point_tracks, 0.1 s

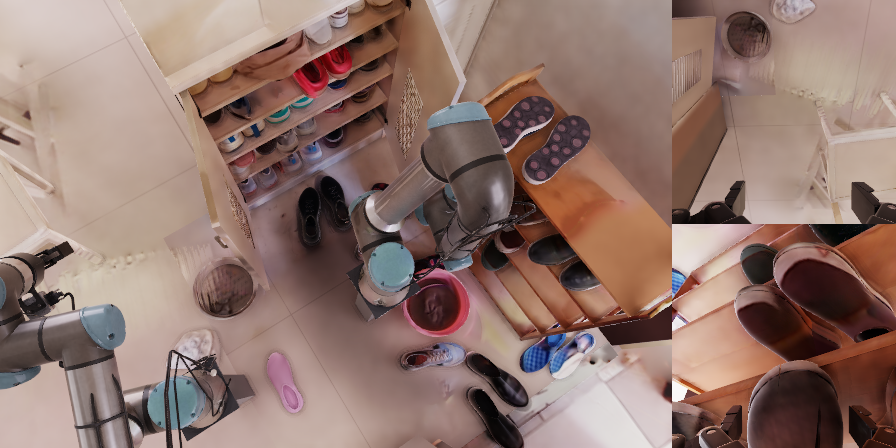R 533 -44 1439, 71 16 69, -7 -95 30, 87. L -620 76 1017, -24 -12 96, -86 49 -16, 87. Camera 1979, 0 -30 -95
0: (494.4, 201.5, 1.356)
1: (516.8, 226.3, 1.423)
2: (510.4, 192.8, 1.455)
10: (22.2, 272.0, 0.902)
11: (19.9, 272.6, 1.009)
12: (67.9, 247.5, 1.026)

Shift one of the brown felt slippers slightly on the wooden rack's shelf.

0: (484.4, 198.7, 1.341)
1: (513.4, 223.6, 1.391)
2: (508.7, 189.1, 1.423)
10: (22.2, 272.0, 0.902)
11: (19.8, 272.6, 1.009)
12: (68.0, 247.5, 1.026)
